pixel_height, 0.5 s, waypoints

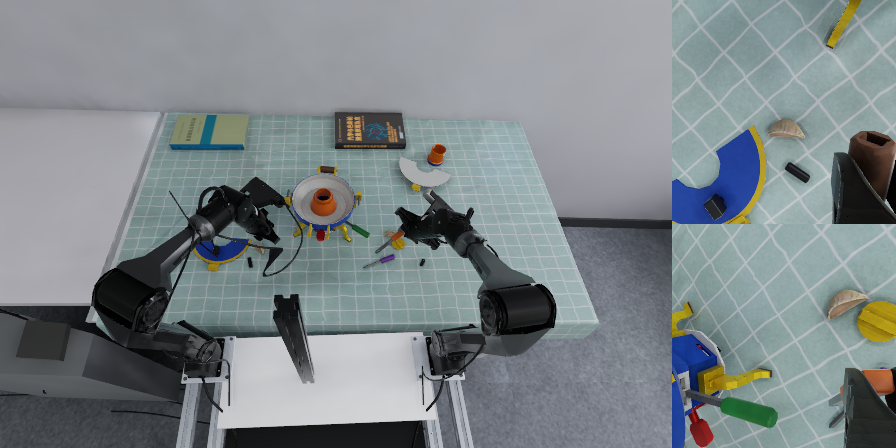R 205 842 497, -26 88 41, 74 45 -50, 16. L -175 810 474, 11 96 26, 76 9 -65, 19. Camera 968, 1 85 52, 100 -2 0

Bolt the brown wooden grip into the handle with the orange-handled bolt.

R405231126499502502484 L265229159502499498481
